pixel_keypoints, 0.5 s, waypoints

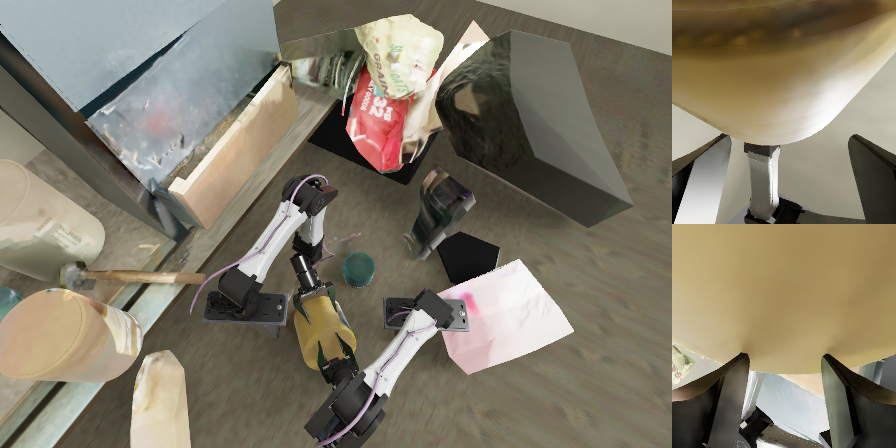R -19 355 974, -31 -48 82, -92 36 -14, 52. L -45 282 1016, 37 93 5, 92 -38 13, 84. Camera 1234, -1 -46 -89

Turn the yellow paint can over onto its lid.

R505720505504662507479678504 L470585497500629497467648493
